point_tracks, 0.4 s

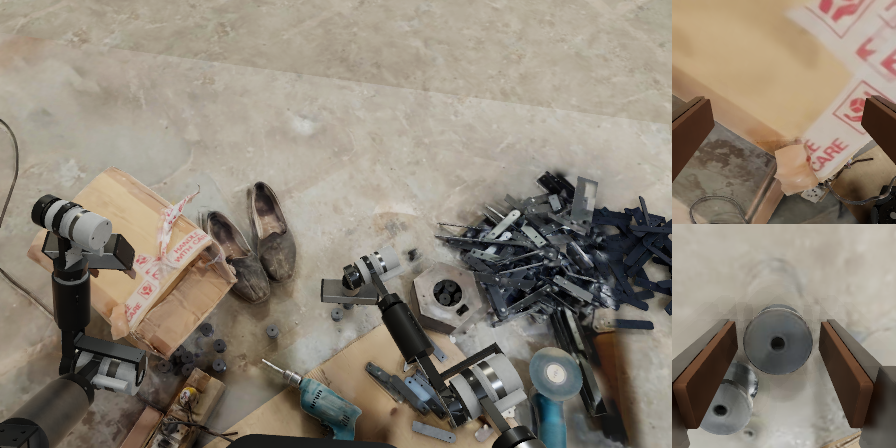R 34 207 1483, 0 31 95, 100 6 -1, 41. L -478 106 1186, 1 43 90, 100 4 -3, 74. Camera 1445, 1 -45 -89
0: (349.9, 292.4, 1.369)
1: (337.3, 300.5, 1.483)
2: (359.9, 301.8, 1.482)
10: (90.7, 251.4, 1.078)
11: (135.2, 274.0, 1.184)
12: (92.0, 272.2, 1.187)

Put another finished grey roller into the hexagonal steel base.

0: (349.8, 293.1, 1.373)
1: (337.1, 301.1, 1.488)
2: (360.0, 302.5, 1.487)
